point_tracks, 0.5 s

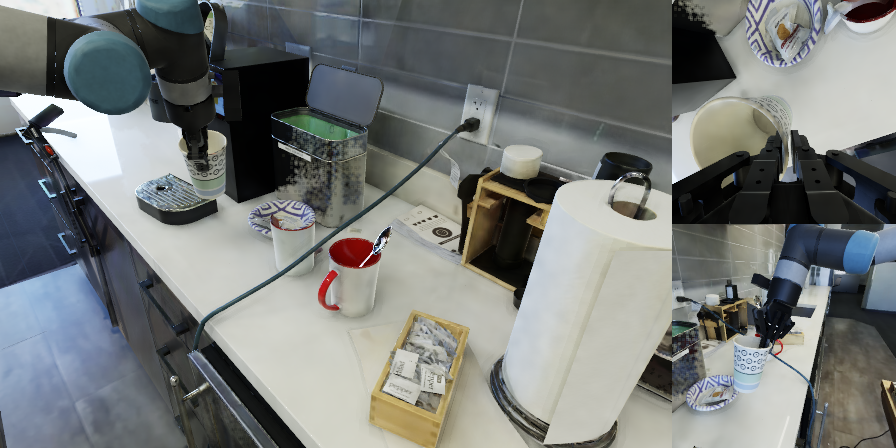R -242 -115 782, -11 57 81, 17 82 -55, 8. Camera 528, 2 -86 -52
0: (191.0, 107.9, 0.685)
1: (202.2, 154.9, 0.790)
2: (202.1, 166.2, 0.775)

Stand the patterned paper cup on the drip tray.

0: (138.1, 113.7, 0.772)
1: (154.2, 159.2, 0.872)
2: (153.1, 168.7, 0.855)
